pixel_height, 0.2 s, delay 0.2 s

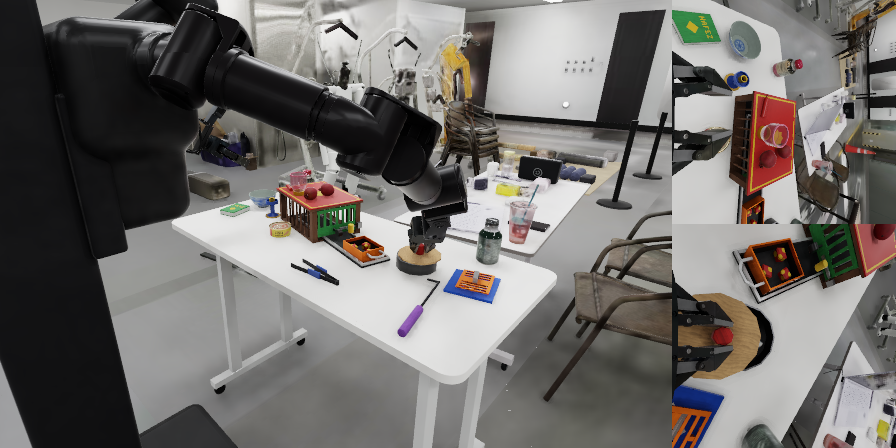R 230 456 1011, 1 76 64, 100 -1 -1, 23. L -310 291 1327, 68 57 46, 56 0 -83, 42. Camera 542, 0 36 93, 100 0 0

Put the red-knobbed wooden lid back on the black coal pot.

R421247082500500500477 L242161251500500500501
